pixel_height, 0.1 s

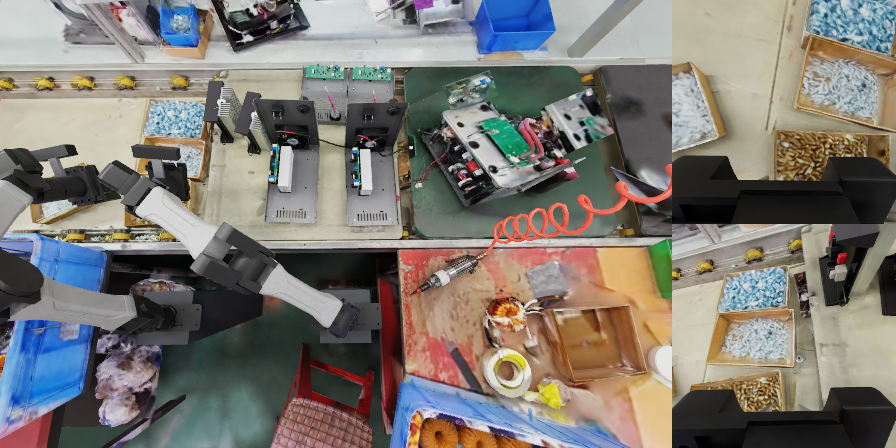R -447 725 274, -15 74 66, 98 20 0, 32. L -661 748 252, 2 89 46, 98 -10 15, 31. Camera 853, 0 97 23, 100 0 0

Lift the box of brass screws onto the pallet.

R184194099496497498499 L115201091495500496501
